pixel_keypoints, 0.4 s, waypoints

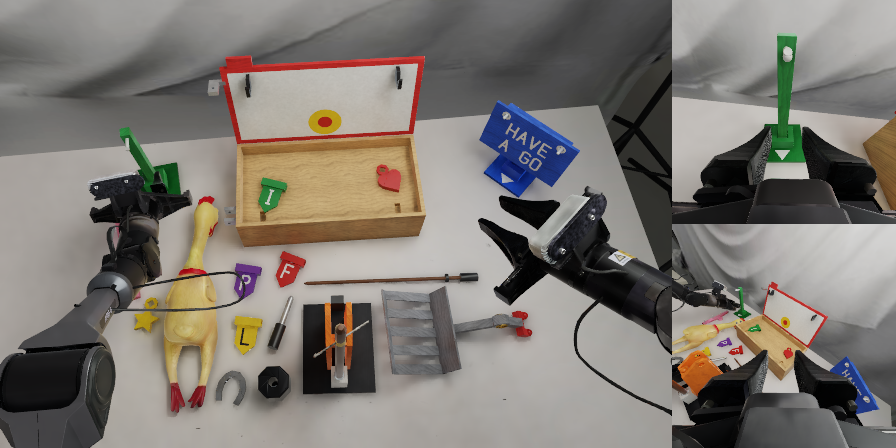R 196 -9 626, -60 -45 66, 69 -70 15, 31. L -338 -75 923, -17 -64 75, 98 -19 6, 38. Camera 899, 0 -43 -90

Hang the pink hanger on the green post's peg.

R753564500647513499676464500 L292509479330474507295485510
